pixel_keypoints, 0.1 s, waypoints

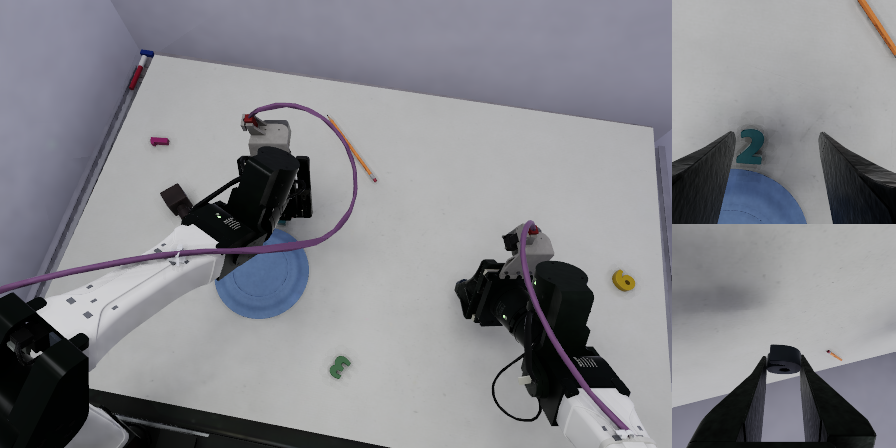R 221 104 716, -25 -43 87, -96 -4 -29, 26. L -86 -60 762, 14 -49 86, 99 3 -14, 60. Camera 779, 0 -36 -93

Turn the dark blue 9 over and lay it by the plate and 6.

R654650504610572483602569487 L438491471480462488434477494
